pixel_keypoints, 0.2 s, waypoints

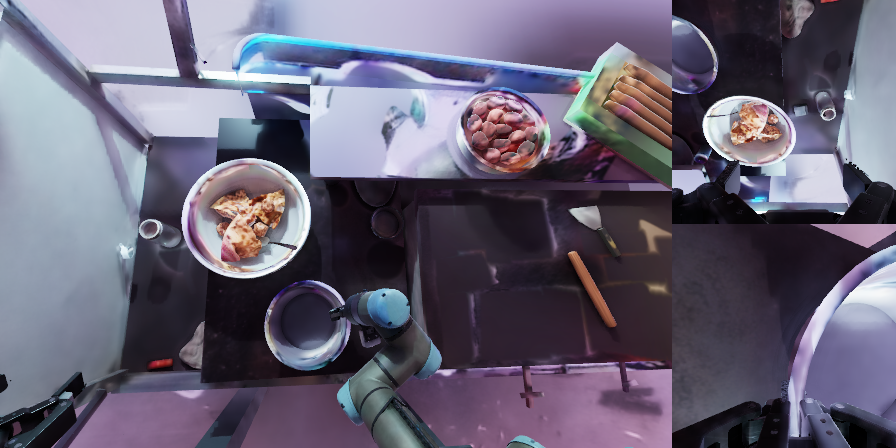R 20 250 888, -30 27 92, -92 19 -35, 5. L -373 198 388, -5 -27 96, -100 -3 -6, 88. Camera 993, 8 -22 -97

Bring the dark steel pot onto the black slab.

R522627505517623512497633496
